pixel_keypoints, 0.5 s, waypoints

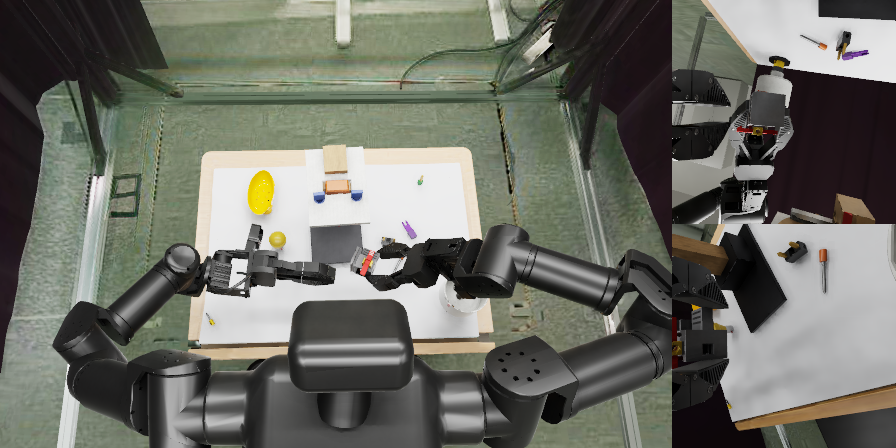R 94 100 1191, -62 8 78, -41 81 -42, 59. L -15 118 1158, 99 12 6, 12 -50 -86, 18. Camera 1334, 1 -34 -94

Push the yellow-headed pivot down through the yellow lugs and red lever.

R577562500545547498534581502 L401600472453598528444610524
